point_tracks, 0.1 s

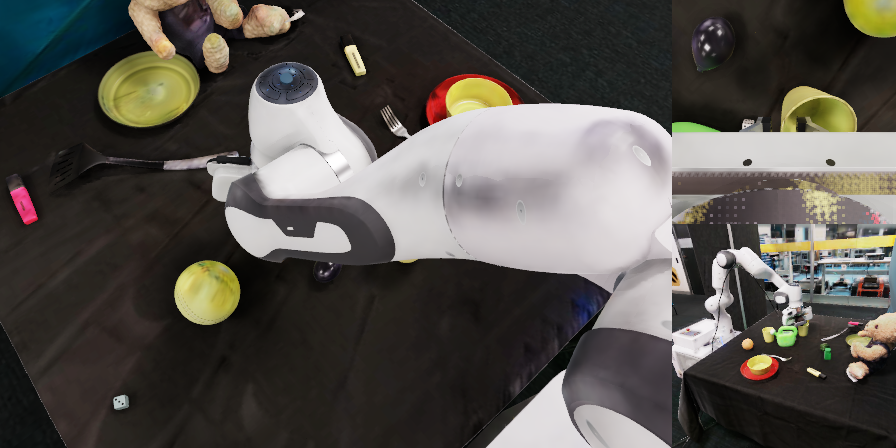R -83 -27 791, -11 45 88, -99 -5 -9, 26. Camera 761, 1 -46 -89
0: (283.7, 163.6, 0.685)
1: (297.4, 207.6, 0.793)
2: (267.7, 206.0, 0.789)

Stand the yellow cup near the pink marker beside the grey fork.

0: (285.7, 163.8, 0.684)
1: (298.8, 208.1, 0.792)
2: (268.8, 206.4, 0.788)
